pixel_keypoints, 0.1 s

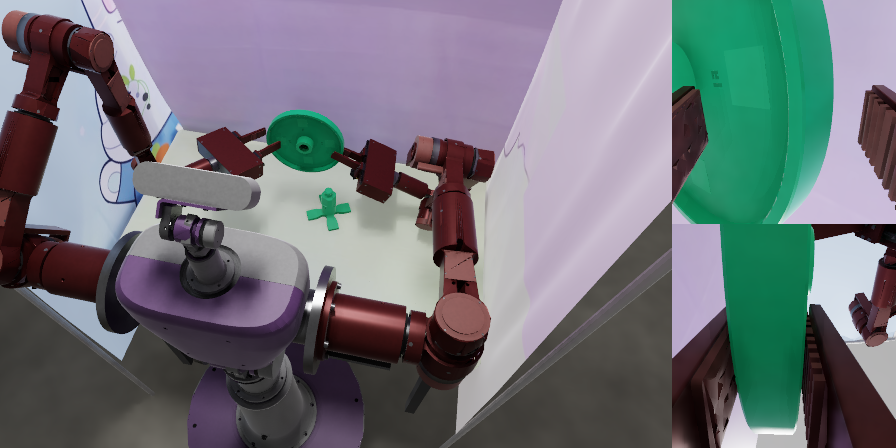R 5 -185 1241, -89 -37 -26, -15 79 -60, 18. L -173 -217 1227, 74 -45 50, -66 -62 42, 54. Camera 1152, 0 -55 -84

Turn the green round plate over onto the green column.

R542421500502390496502398504 L391392505426359501441387495
